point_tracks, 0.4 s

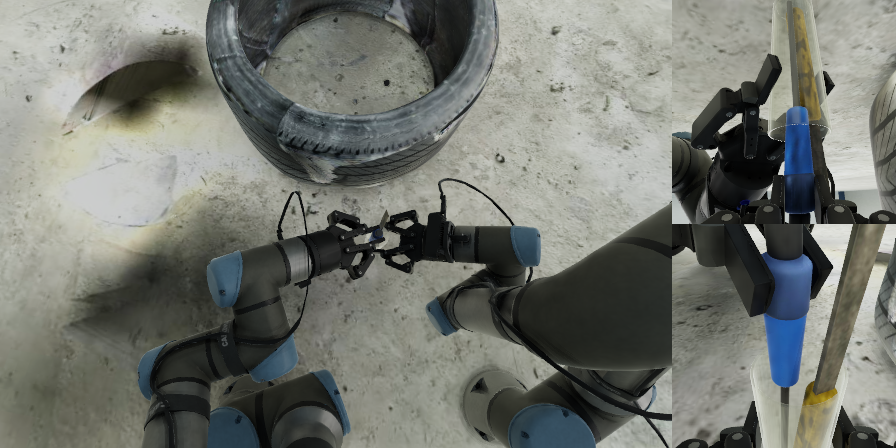R 87 36 778, -90 -3 43, 14 -97 22, 46. L 78 23 685, 79 -21 58, -37 -91 18, 21. Camera 852, 0 -22 -98
0: (428.3, 243.0, 0.726)
1: (372.7, 254.4, 0.771)
2: (376.1, 225.8, 0.786)
10: (326.9, 250.5, 0.615)
11: (371.1, 226.1, 0.689)
12: (379.2, 245.0, 0.681)

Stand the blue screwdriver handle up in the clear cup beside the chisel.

0: (428.3, 242.8, 0.726)
1: (373.6, 247.3, 0.775)
2: (375.3, 232.4, 0.782)
10: (322.2, 251.4, 0.609)
11: (365.8, 222.6, 0.684)
12: (377.4, 250.4, 0.673)
